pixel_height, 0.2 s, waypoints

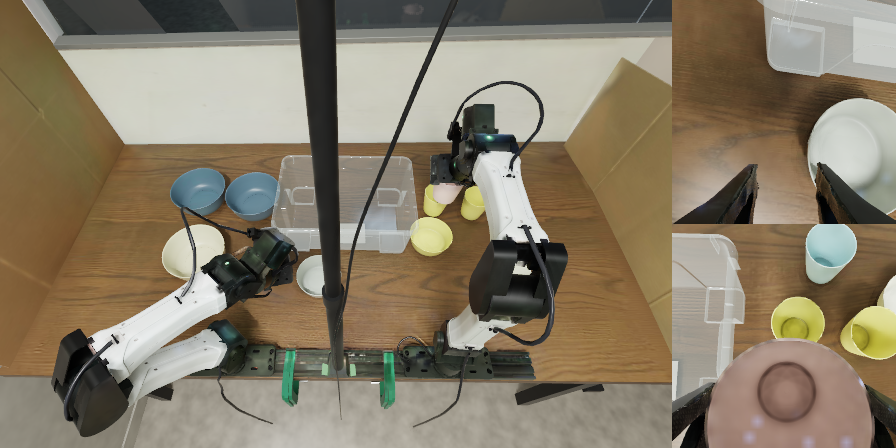R 267 637 576, 1 84 53, 100 0 -2, 77. L -156 755 392, 9 81 58, 99 -15 6, 34. Camera 882, -2 83 56, 100 2 0

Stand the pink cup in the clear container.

R418158265504476501459 L286268127490499494499
